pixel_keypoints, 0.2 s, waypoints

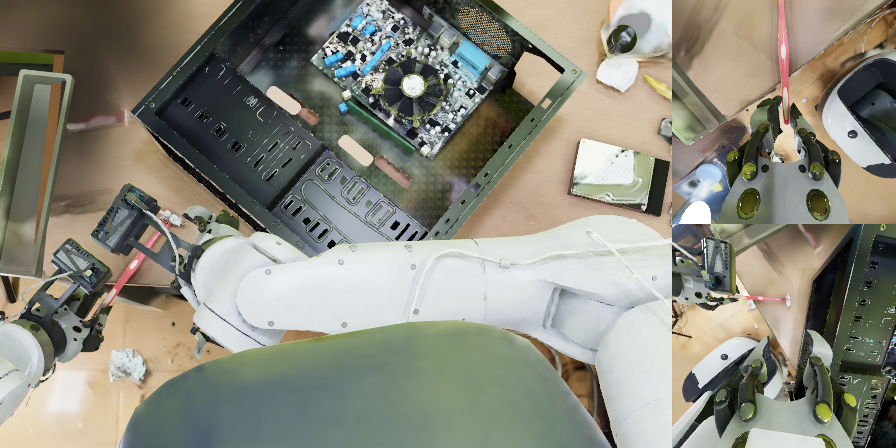R -170 20 921, -42 -19 89, 54 -83 8, 41. L -325 116 1080, 27 -23 93, 81 58 -10, 9. Camera 1103, 0 -18 -98

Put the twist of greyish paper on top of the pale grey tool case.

R384557572342558564371492564 L209679499271642499261628498
